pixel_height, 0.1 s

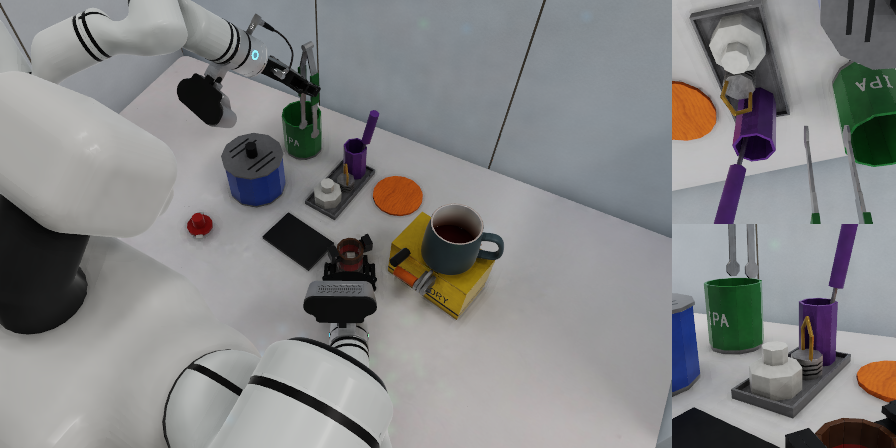R 22 817 511, 3 33 94, 100 0 -3, 47. L -54 613 740, 50 73 47, -69 1 73, 37. Camera 835, 0 81 59, 100 0 0

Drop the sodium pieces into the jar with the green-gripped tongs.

R350262018500500500454 L303074227501494501497
